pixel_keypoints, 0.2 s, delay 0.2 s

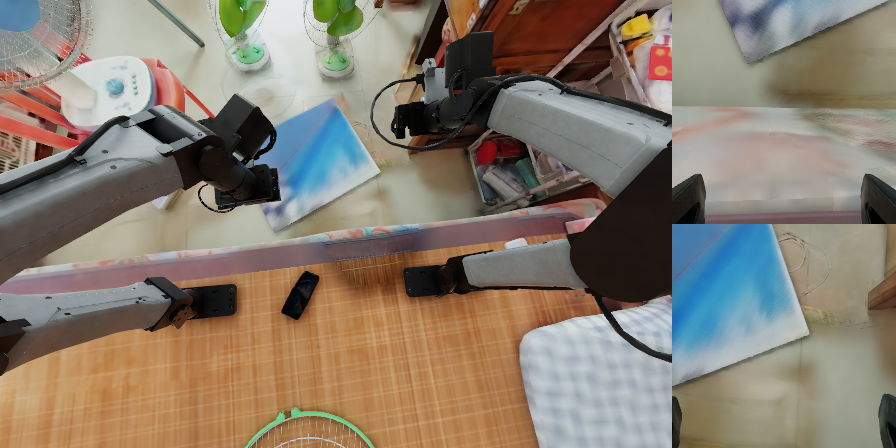R 189 -246 560, -20 -26 95, 97 -17 16, 98. L -172 -61 503, 1 13 99, 99 -15 1, 76. Camera 920, 4 -21 -98

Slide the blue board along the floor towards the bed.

R586345635539357602578350607 L397407621441424591402443598
